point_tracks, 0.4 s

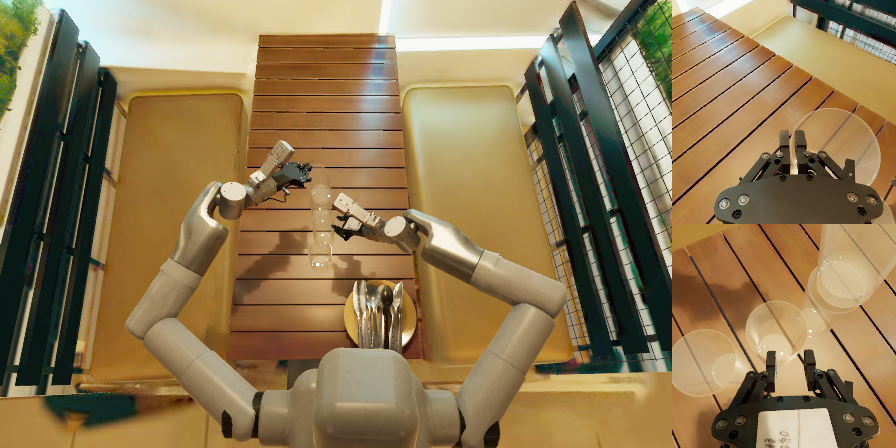R 9 -3 1118, -62 -12 78, 50 -82 27, 24. L -82 -160 1068, 67 -43 61, 68 68 -27, 5. Camera 1231, 1 -39 -92
0: (366.5, 228.4, 1.025)
1: (335.2, 229.3, 1.112)
2: (342.7, 217.0, 1.124)
10: (274.6, 182.7, 0.994)
11: (309.9, 170.3, 1.064)
12: (304.1, 164.7, 1.071)

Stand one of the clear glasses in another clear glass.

0: (366.5, 228.4, 1.025)
1: (335.3, 229.1, 1.112)
2: (342.5, 217.1, 1.124)
10: (273.8, 185.4, 1.003)
11: (308.3, 172.6, 1.074)
12: (303.7, 168.1, 1.080)
